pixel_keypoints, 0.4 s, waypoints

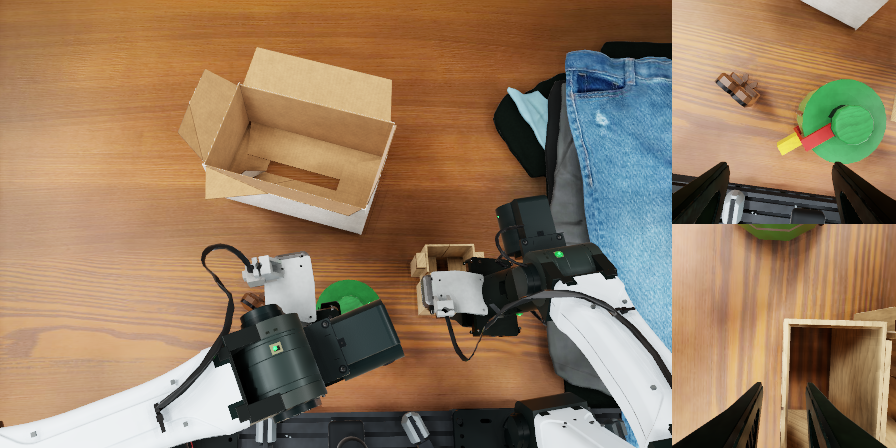R 173 119 818, -39 28 88, -3 -95 30, 27. L -47 125 687, -5 -5 100, 99 -17 4, 61. Camera 866, 2 -32 -95

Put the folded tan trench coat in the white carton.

R673602502620653500617599503 L458695506492645506423662502
